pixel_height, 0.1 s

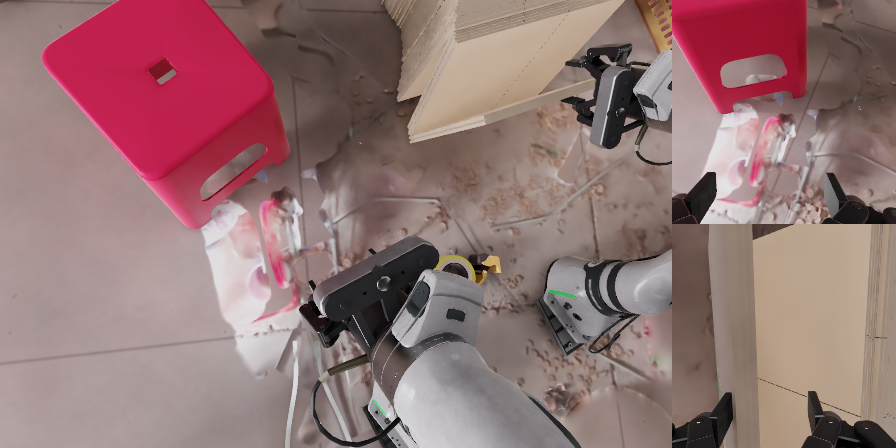R 551 609 340, -20 81 54, -28 -58 76, 64. L 96 520 -10, -22 88 43, 89 0 46, 89. Camera 921, 17 98 10, 99 -17 0

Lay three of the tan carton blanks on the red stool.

R572083314500499500499
